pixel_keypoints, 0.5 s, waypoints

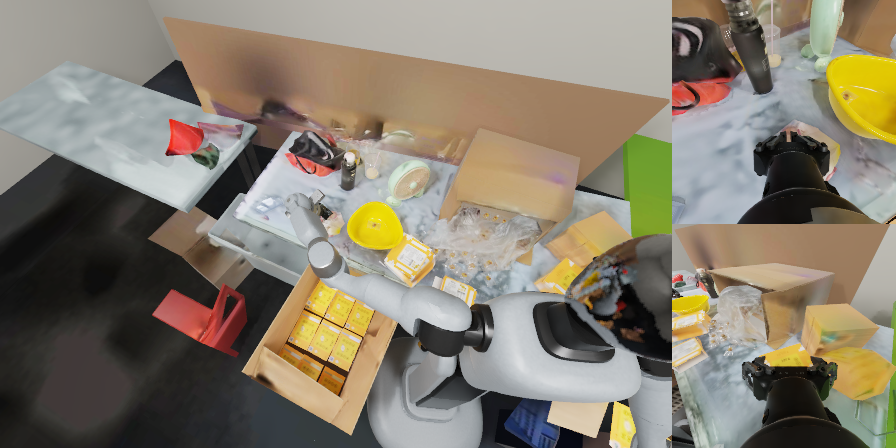R 950 210 1099, -23 -35 91, 96 -24 15, 102. L -22 -54 1419, 42 4 91, 65 68 -33, 10. Camera 1224, 0 -51 -86

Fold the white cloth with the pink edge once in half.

L486471487499474489497471486
